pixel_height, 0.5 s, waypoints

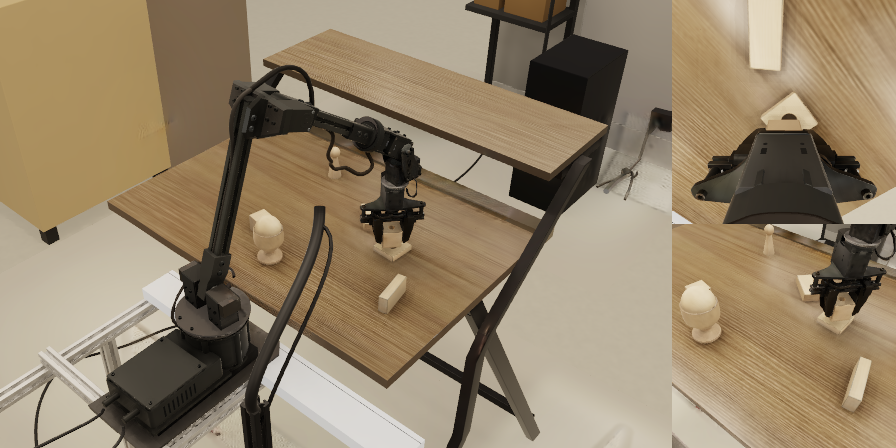R 87 751 982, -2 100 -1, 99 2 12, 31. Camera 792, 0 60 80, 100 0 0

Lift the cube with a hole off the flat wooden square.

R337225042501507500489
